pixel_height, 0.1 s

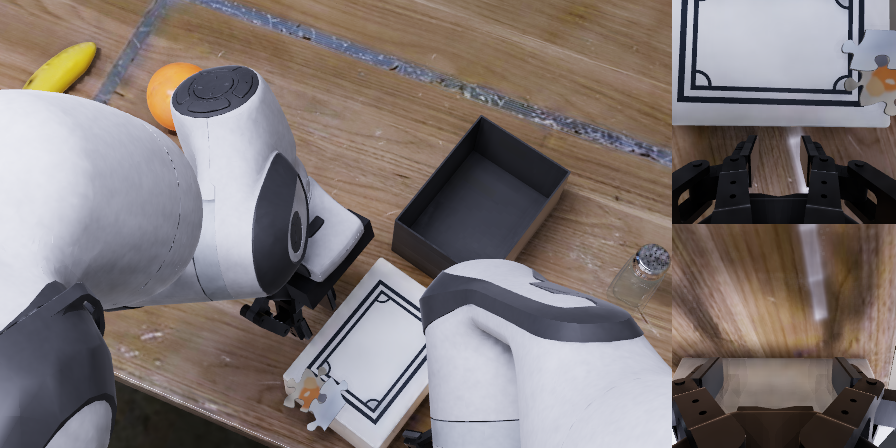R 102 1013 265, -38 88 29, -61 -1 -79, 78. L -25 997 358, 21 96 -21, -61 -4 -79, 32. Camera 1046, 0 91 42, 100 0 0

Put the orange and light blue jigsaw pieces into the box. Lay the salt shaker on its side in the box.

R459413066493494497501 L292296090486482498518
